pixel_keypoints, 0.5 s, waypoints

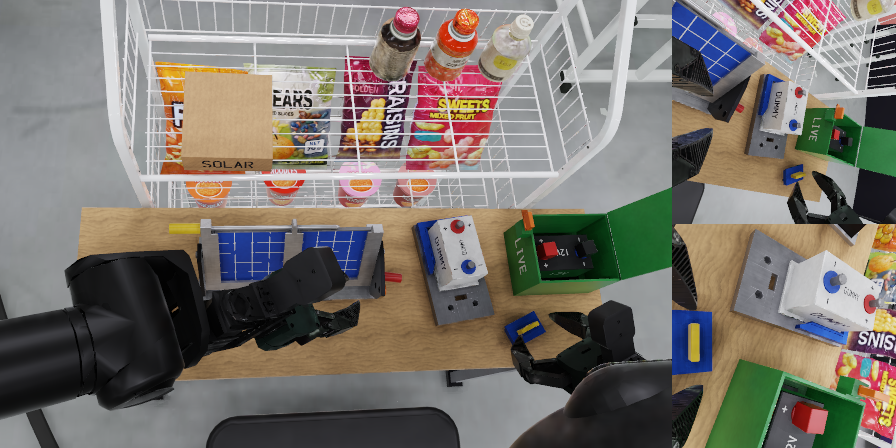R 315 166 962, -39 -28 88, 89 -38 27, 78. L 16 92 799, 58 -4 81, 41 88 -25, 32. Camera 854, 14 -32 -94

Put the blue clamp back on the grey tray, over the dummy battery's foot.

R739709530661677527710637528 L455623500521630499503574500
